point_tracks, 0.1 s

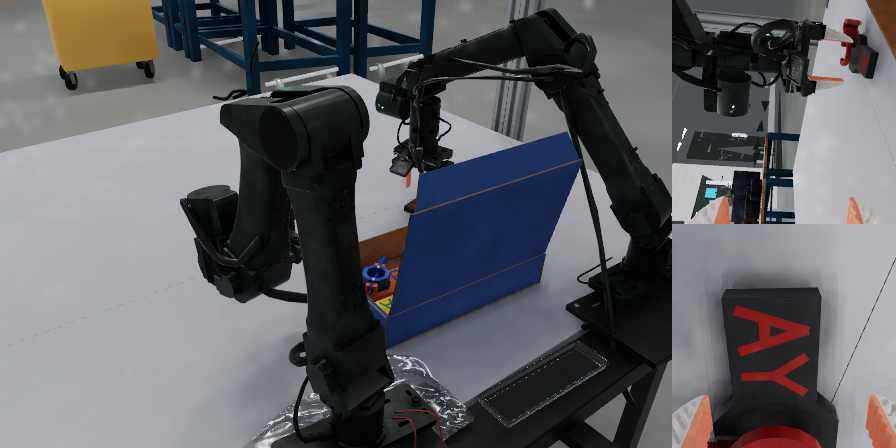R 176 -76 1263, 4 82 56, -77 -34 54, 63. L -45 -11 945, 63 -36 69, 6 91 42, 47. Camera 625, 0 -86 -51
0: (424.0, 134.5, 1.195)
1: (438.6, 193.5, 1.241)
2: (404.7, 181.2, 1.286)
10: (250.6, 246.7, 0.863)
11: (308.6, 236.2, 0.959)
12: (305.3, 196.9, 0.931)

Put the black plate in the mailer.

0: (425.5, 141.3, 1.203)
1: (439.0, 201.1, 1.242)
2: (405.2, 189.4, 1.287)
10: (251.3, 249.9, 0.865)
11: (308.9, 239.2, 0.962)
12: (305.2, 200.3, 0.935)
